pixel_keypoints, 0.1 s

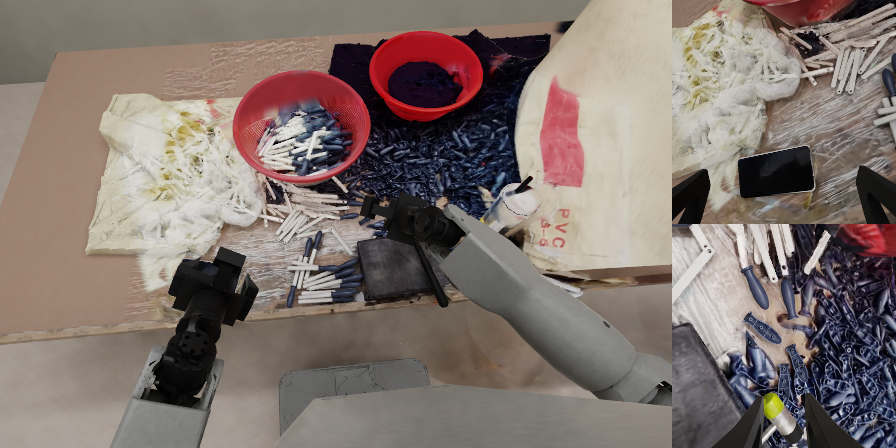R 127 -22 787, -27 -13 95, 30 -95 -5, 25. L -213 89 621, -8 -44 89, 88 39 27, 90. Base. Head -6 66. Camera 840, 0 -41 -91

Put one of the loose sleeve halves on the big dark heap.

R571486522547502520552471524 L369637500413585499360557502 B500500500
